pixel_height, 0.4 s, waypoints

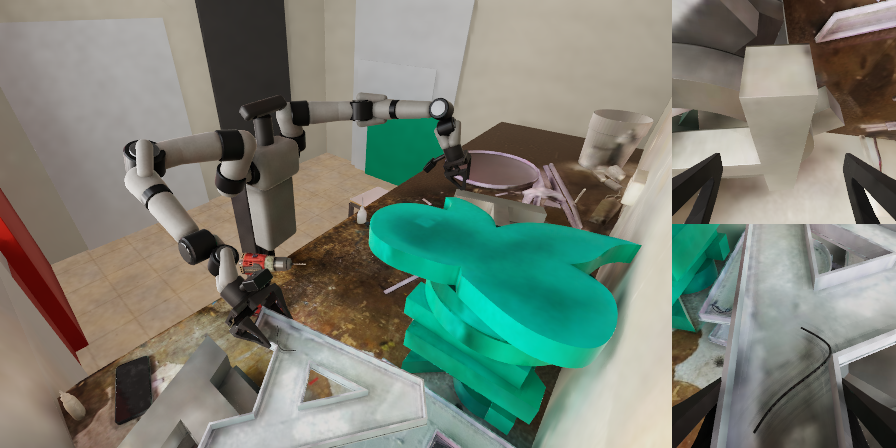R -119 555 428, 74 49 -46, -51 -3 -86, 68. L 433 506 994, 45 88 -19, 44 -3 90, 78. Camera 804, 0 56 83, 100 0 0

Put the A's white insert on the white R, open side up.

R348368176501496501459 L464182296500500501501
